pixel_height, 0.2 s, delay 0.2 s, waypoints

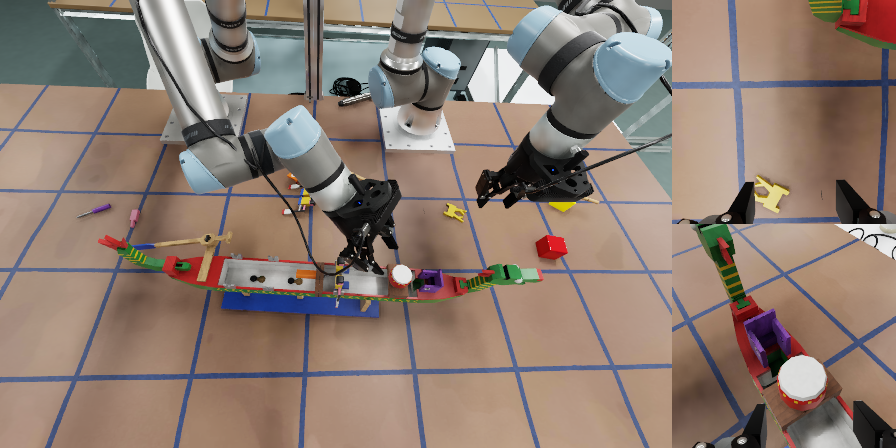R 133 516 220, 59 73 -35, -53 2 -85, 60. L 376 486 346, 0 100 0, -100 0 -3, 56. Camera 706, 6 86 50, 100 -6 0

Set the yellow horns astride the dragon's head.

R386258194500500500499 L493203220500500500501
